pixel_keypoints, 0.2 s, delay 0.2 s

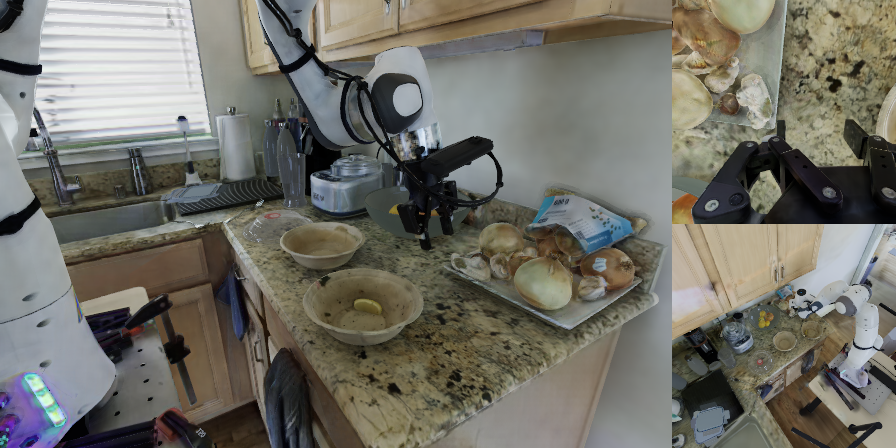R 198 28 687, 29 91 30, -78 41 -48, 63. Camera 402, -4 -93 -36

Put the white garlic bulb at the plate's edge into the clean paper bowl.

R633440569647516563626535546
